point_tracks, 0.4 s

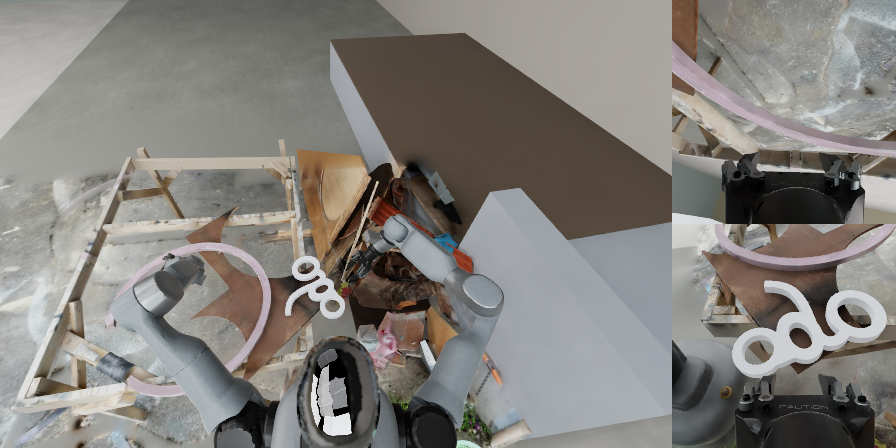R 51 207 1177, -57 65 51, -20 -71 68, 57. L -721 179 1180, -76 7 64, -30 85 -44, 79. Camera 1126, 2 -65 -76
0: (367.2, 257.9, 1.115)
1: (351.0, 283.5, 1.151)
2: (346.6, 267.7, 1.203)
10: (169.3, 269.1, 1.103)
11: (150.5, 279.6, 1.158)
12: (164.3, 257.3, 1.202)

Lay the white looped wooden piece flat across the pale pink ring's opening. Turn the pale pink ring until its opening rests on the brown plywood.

0: (343.8, 251.2, 1.146)
1: (330.3, 276.1, 1.186)
2: (325.7, 263.1, 1.228)
10: (143.4, 287.6, 1.064)
11: (126.9, 286.8, 1.132)
12: (152.0, 273.6, 1.181)
